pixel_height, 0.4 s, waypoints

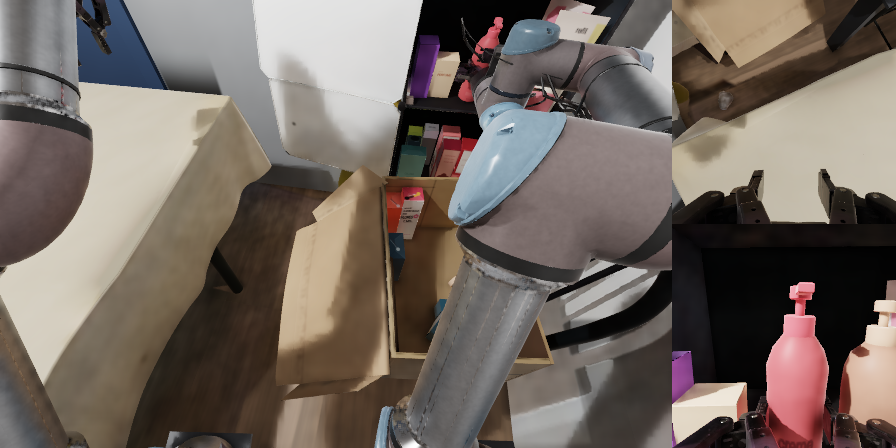R 365 448 802, 17 18 97, 98 2 -18, 48. L -470 296 600, -5 100 -3, -59 -5 -81, 53. Camera 559, -2 82 57, 100 2 0

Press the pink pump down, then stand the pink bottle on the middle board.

R479064107500500500462 L089053264501500500499
